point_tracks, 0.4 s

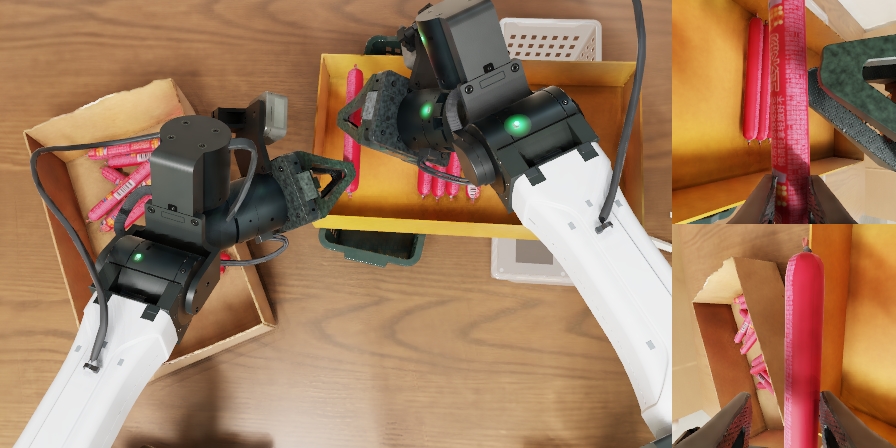R 23 -104 681, -61 -9 78, 76 19 62, 34. L 5 -51 680, 77 -32 55, 53 -16 -83, 16. Camera 875, -9 -21 -97
0: (444.6, 120.1, 0.586)
1: (338.8, 115.9, 0.664)
2: (377.3, 130.7, 0.697)
10: (242.5, 210.3, 0.614)
11: (350.3, 170.7, 0.665)
12: (331.6, 178.3, 0.695)

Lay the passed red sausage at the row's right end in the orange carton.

0: (440.6, 121.8, 0.597)
1: (338.5, 117.2, 0.676)
2: (377.1, 131.9, 0.709)
10: (242.5, 210.3, 0.614)
11: (348.4, 171.5, 0.668)
12: (333.3, 177.7, 0.692)
